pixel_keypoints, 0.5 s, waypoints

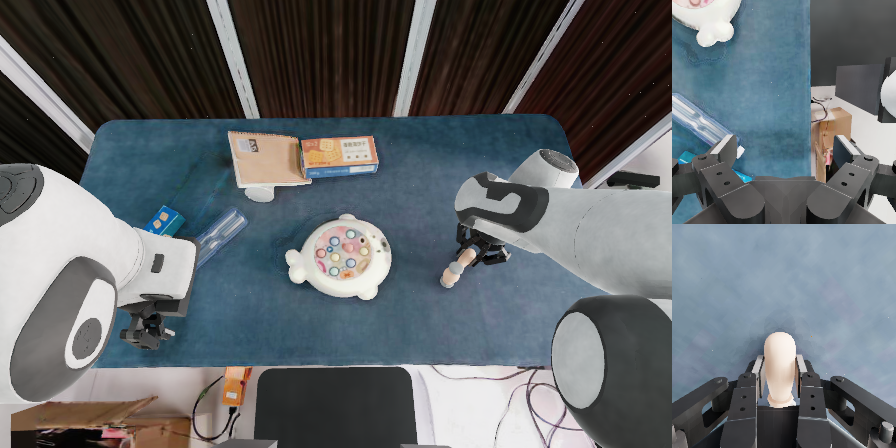R 323 78 881, -18 57 80, 71 64 -30, 26. L -249 120 556, 0 43 90, -4 90 -43, 85. Camera 868, -1 -42 -91

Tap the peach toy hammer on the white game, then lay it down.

R657505500617529507646565494
